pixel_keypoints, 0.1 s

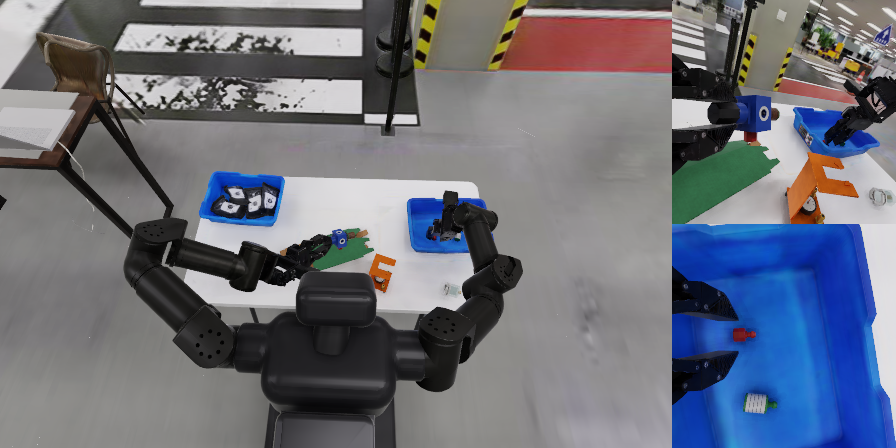R 398 53 1446, 5 27 96, 98 16 -10, 36. L -33 61 1235, 64 -35 68, 5 91 42, 25. Camera 1323, -1 -50 -86

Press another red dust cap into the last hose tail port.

R605511516592521514603523515 L466549500491531496490523504
